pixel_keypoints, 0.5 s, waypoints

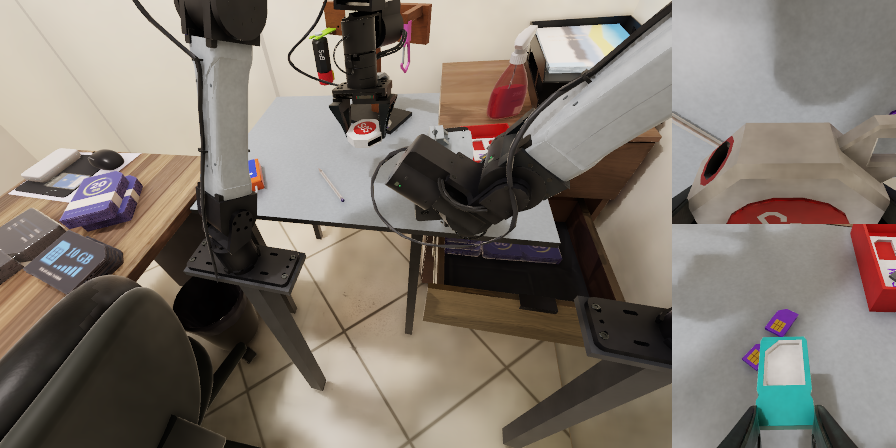R 181 -60 531, 13 -24 96, 98 -7 -16, 27. L 60 -191 620, 13 80 58, 93 12 -36, 72. Camera 438, -14 -67 -73

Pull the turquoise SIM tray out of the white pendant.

R618512549610475522632479511 L524265500540362512517361488
